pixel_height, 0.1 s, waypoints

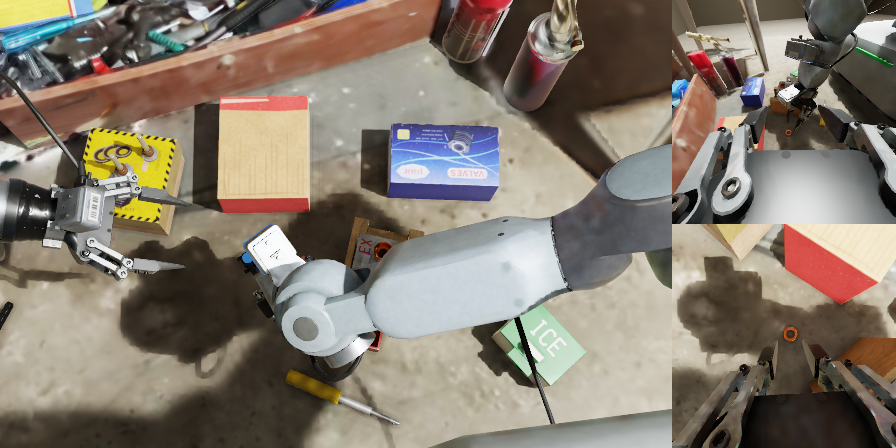R -77 1124 219, -21 94 27, 80 0 61, 37. L -177 927 234, 91 42 -4, -5 1 -100, 71. Camera 1177, 0 97 26, 100 0 0

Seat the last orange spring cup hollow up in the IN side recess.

R280282052500500501502 L181236249500500500499
